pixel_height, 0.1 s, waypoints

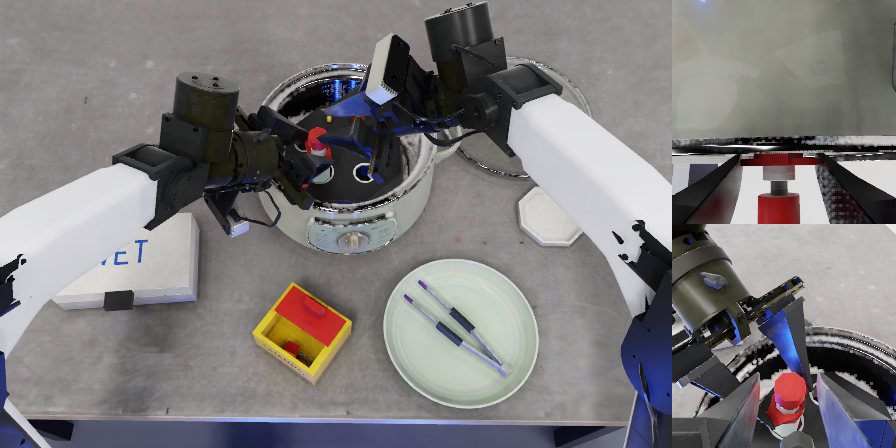R -9 555 424, -85 50 18, 20 -2 98, 35. L -27 611 428, 69 56 46, -56 1 83, 44. Camera 754, 0 88 47, 100 0 0

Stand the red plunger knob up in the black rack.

R324126193498499500499 L316150142500500500486
